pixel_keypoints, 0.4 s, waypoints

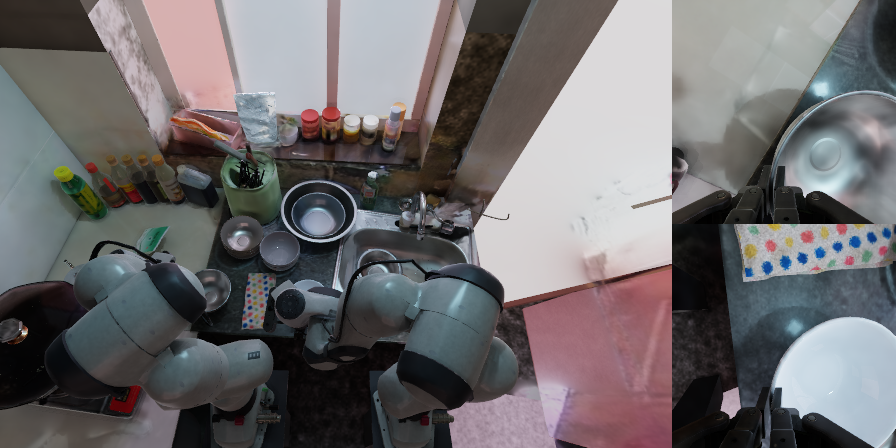R -101 300 1161, 0 33 94, 12 -94 33, 6. L -479 247 1187, 16 44 88, 84 -53 11, 7. Camera 1225, 3 -54 -84

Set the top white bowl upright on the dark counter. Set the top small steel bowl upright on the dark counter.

R462641511464649511466642508 L332602518355614516350619517
